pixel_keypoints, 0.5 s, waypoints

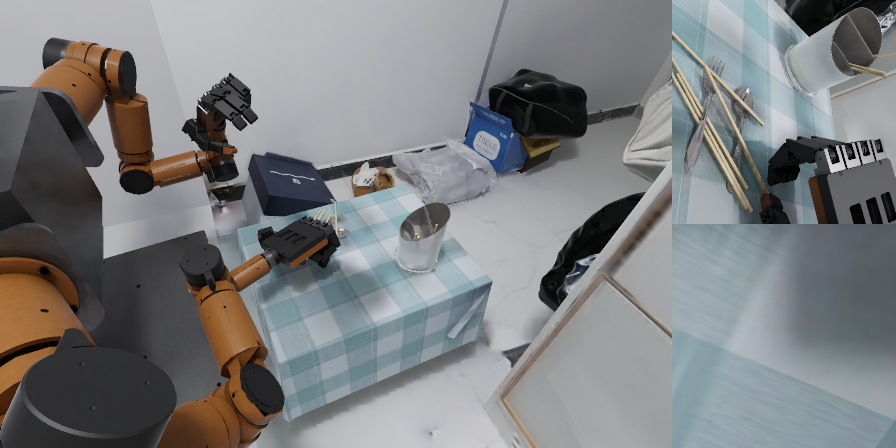R -65 99 1026, 17 69 70, -97 24 1, 25, tips -95 -81 142, -88 -102 142, -63 -119 143, -37 -90 42, -19 -109 35. L -246 -215 923, 60 79 -10, 65 -55 -53, 84, tips -95 67 155, -127 154 152, -103 174 151, -37 90 43, -19 109 35. Camera 794, 0 -72 -70

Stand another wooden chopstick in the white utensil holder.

R480511498495552496482556498t500500500i500500500m500500500r500500501l500500500 L377320500413354502394393498t501501499i500500500m499501500r500500500
